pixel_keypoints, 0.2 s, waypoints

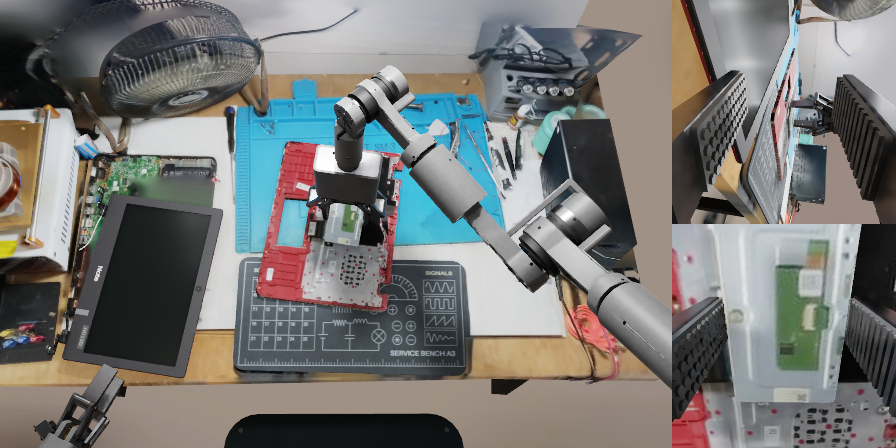R 18 -15 1199, 0 38 93, 99 14 -6, 59. L -337 233 1048, 41 -78 47, 8 -48 -87, 43. Camera 1130, 0 -38 -93

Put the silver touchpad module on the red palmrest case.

R510444505489485505530493505 L245851520275727514287744518
